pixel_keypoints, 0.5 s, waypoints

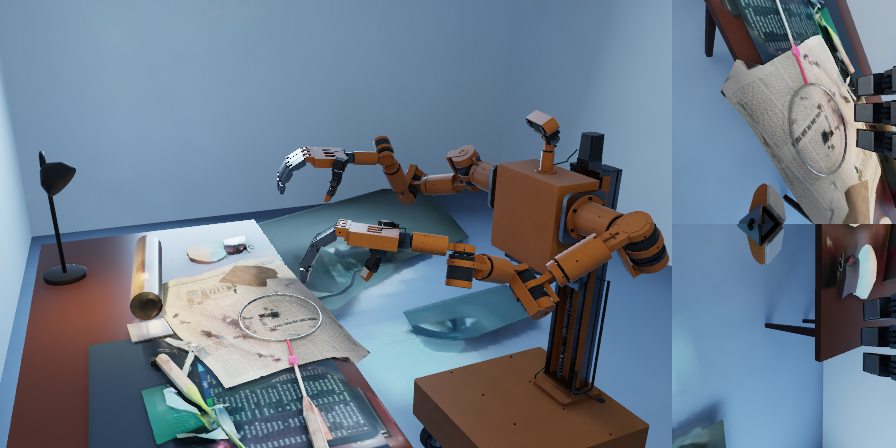R -75 -113 2399, 2 95 31, 77 18 -61, 114, tips -129 -30 147, -226 -162 111, -203 -195 109, -175 -220 96. L 42 137 1701, 0 94 33, -77 21 -61, 115, tips -132 41 142, -208 171 111, -182 201 110, -152 224 100. Base. Head -17 35. Camera 858, 0 -94 -34

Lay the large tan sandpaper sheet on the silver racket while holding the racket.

R479408500t500500500i501500501m500500500r500500500 L516514500497587501533569499t500500500i501499501m500500500r500500500 B522512512
